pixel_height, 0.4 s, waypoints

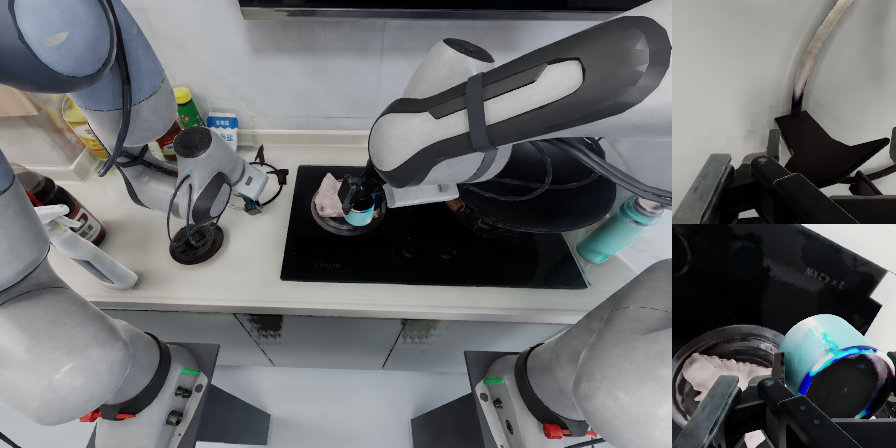R 45 502 409, -34 94 4, -87 -30 -39, 69. L -237 661 587, 6 90 42, -31 -39 87, 74. Camera 687, -1 81 59, 100 1 0

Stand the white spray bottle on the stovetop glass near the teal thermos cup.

R315234111500488499460 L256199026498500499514
